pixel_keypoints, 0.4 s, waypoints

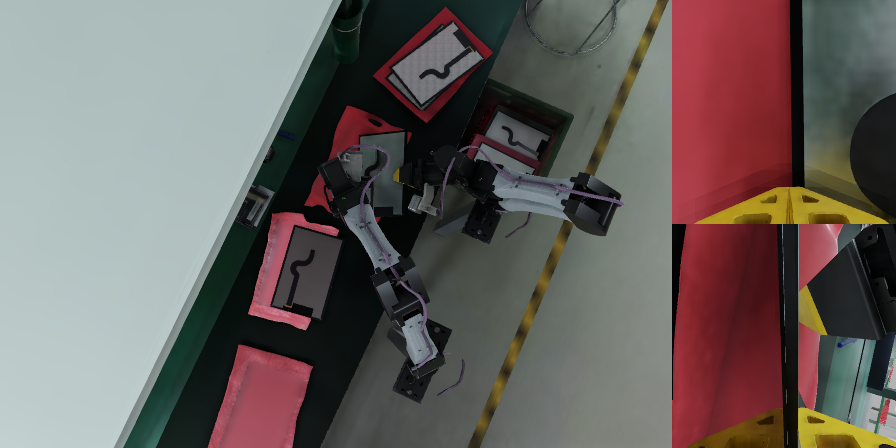R 161 -122 1433, -85 3 52, -52 -11 -85, 2. L 52 -112 1481, 18 -32 93, 98 3 -18, 0. Camera 1486, 0 -10 -99

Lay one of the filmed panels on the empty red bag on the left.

R609421480565427479563425484 L497512462510473455503474456
